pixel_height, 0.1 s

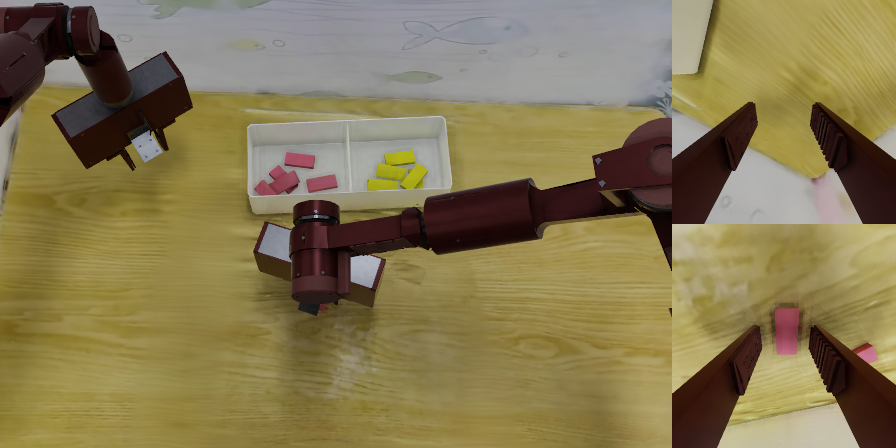R -20 1118 316, 0 100 0, -95 0 32, 40. L -269 1032 495, -1 100 0, -82 0 -57, 45. Camera 1143, 0 94 35, 100 0 0

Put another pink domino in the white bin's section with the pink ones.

R321292018500500500498 L145151112500500500499
